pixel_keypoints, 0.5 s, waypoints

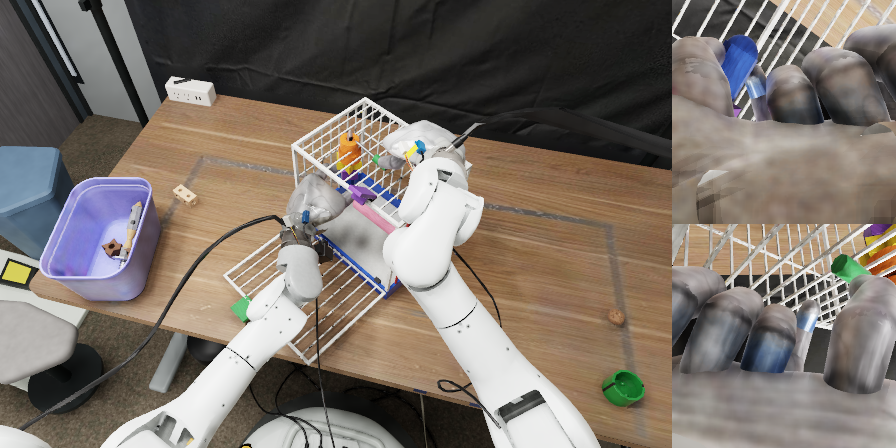R 102 -122 824, -43 19 88, -72 52 -46, 31, tips -47 -149 218, -50 -201 220, -19 -163 137, 1 -168 131, 22 -172 125. L 25 -85 966, 75 -19 64, -58 -65 48, 21, tips -40 146 213, -42 192 217, -11 152 137, 10 155 132, 31 158 127. Camera 880, 0 -60 -80

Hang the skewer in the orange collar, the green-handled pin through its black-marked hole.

R585375525554399520537416524t500500500i500500500 L467452500509435495515445505t500500500i500500500r500500500
